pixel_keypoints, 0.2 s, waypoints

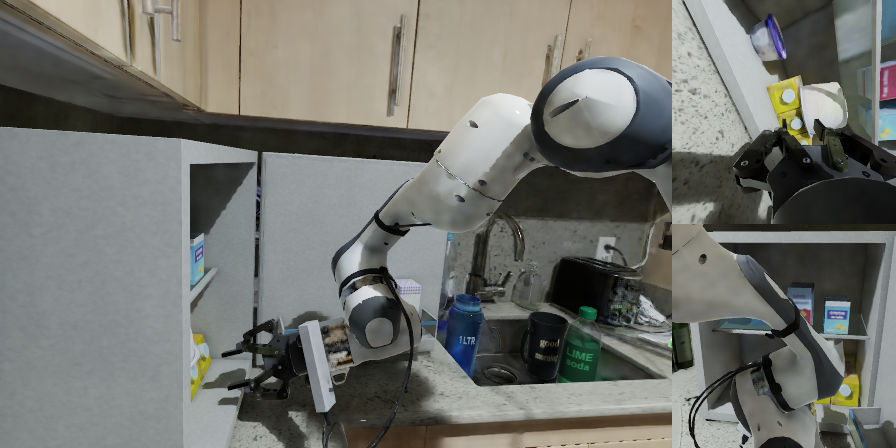R -189 262 657, -97 23 -3, -23 -96 13, 52. Camera 489, 6 -98 -17

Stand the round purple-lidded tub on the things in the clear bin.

R464692454397755424391680457
